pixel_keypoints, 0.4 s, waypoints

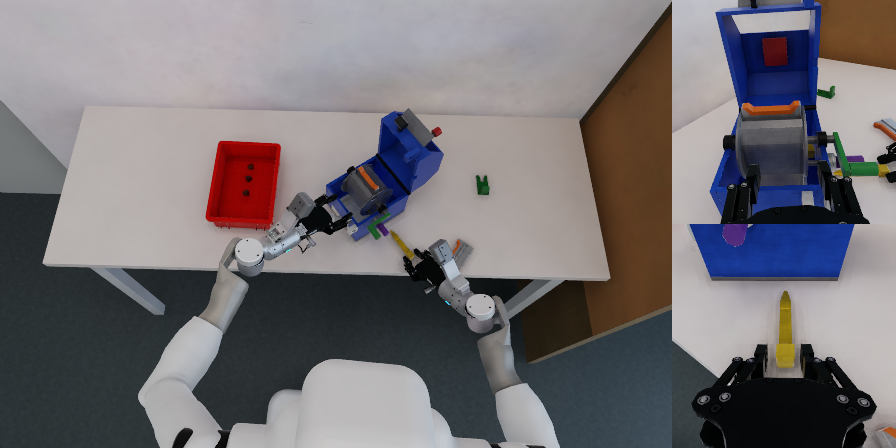R 201 86 1327, -49 -46 74, 83 -52 23, 29. L 11 -41 1232, 78 -45 44, 60 74 -31, 55. Camera 1267, 1 -40 -92

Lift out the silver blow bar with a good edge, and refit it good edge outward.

R609562420567532425586514427 L465508500515494499494457501
